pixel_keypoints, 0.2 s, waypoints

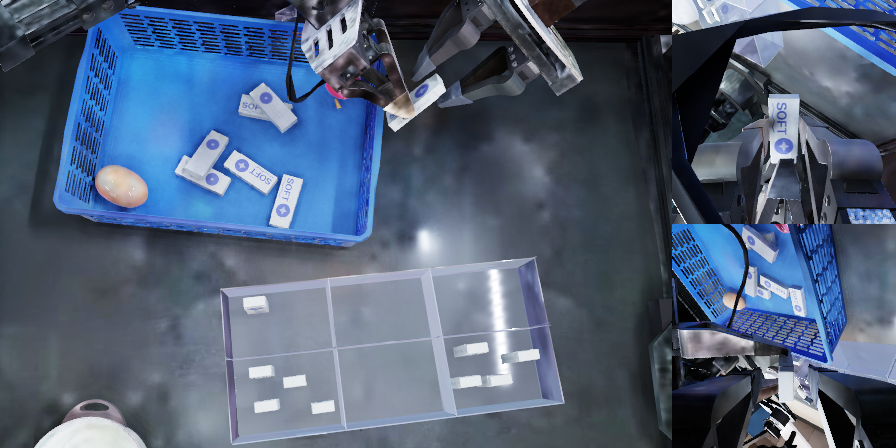R 91 -130 600, -72 44 53, 69 53 49, 31. L 62 -115 605, 68 54 49, -4 -64 76, 20. Camera 729, 4 -24 -97

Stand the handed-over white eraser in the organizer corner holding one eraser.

R714167499592278512605298487 L477179501565307488567323513
